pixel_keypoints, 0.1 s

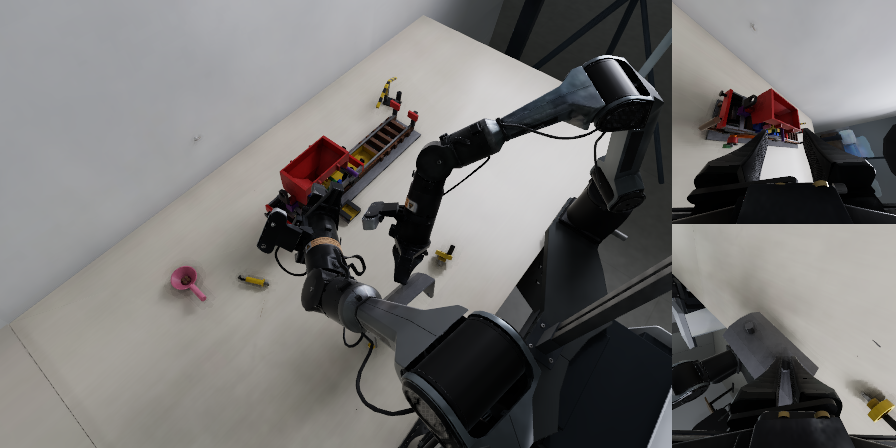R 121 94 763, -18 89 41, 29 -35 89, 12. L -42 -41 734, -15 -62 77, 41 -75 -52, 47. Camera 797, 0 -52 -85

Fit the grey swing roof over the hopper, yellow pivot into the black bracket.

R583485489564576494566568481 L485531500485442498469489502
